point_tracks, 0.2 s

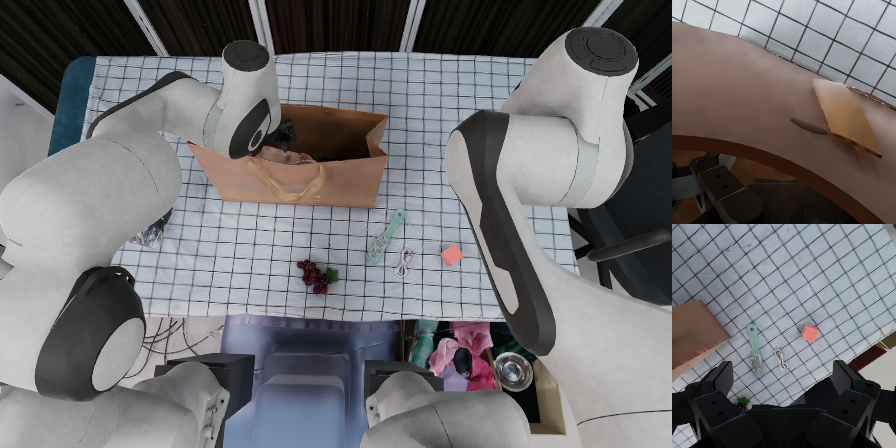R 256 -86 712, 0 26 97, 78 61 -16, 85. L -163 -161 934, -8 30 95, 93 -32 18, 85. Camera 1026, 0 -26 -97
0: (511.5, 144.1, 0.596)
1: (457.9, 157.3, 0.721)
2: (508.1, 192.5, 0.704)
10: (259.9, 126.4, 0.820)
11: (286.7, 147.3, 0.943)
12: (242.7, 160.7, 0.925)

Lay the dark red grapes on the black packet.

0: (511.6, 144.1, 0.596)
1: (458.1, 157.3, 0.721)
2: (508.2, 192.5, 0.704)
10: (264.1, 114.6, 0.764)
11: (294.3, 139.4, 0.885)
12: (246.5, 150.2, 0.872)
